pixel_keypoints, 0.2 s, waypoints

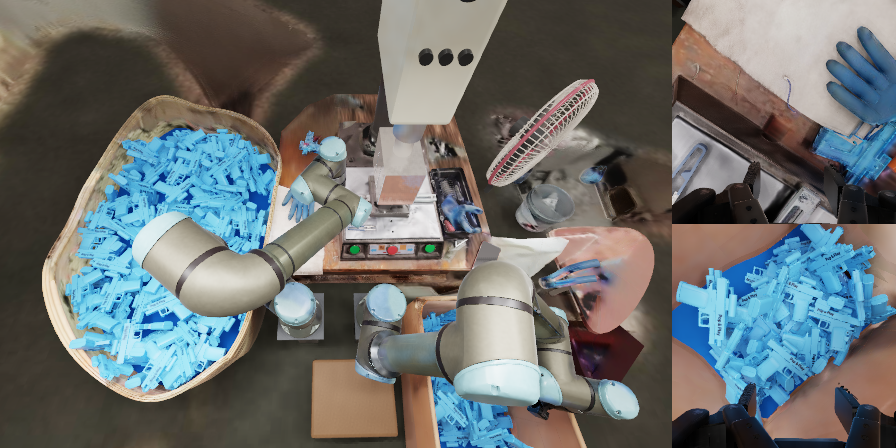R 614 531 919, -2 46 89, 65 -67 36, 67. L -2 -85 1088, 2 39 92, -58 -74 33, 55. Camera 1082, 2 -46 -89

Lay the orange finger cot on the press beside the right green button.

R720755500688770500700734500 L488426528483443522496456532
